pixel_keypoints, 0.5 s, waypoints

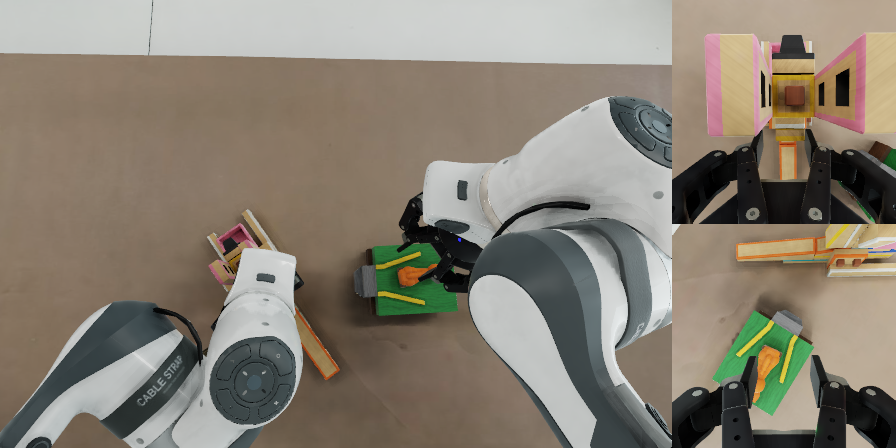R 112 51 604, -33 35 88, -57 -81 11, 47. L -122 107 685, -16 -6 98, 82 -56 10, 47. Camera 864, 2 -15 -99

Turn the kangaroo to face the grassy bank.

R630511500592582500567527500 L426617539444572533408610532
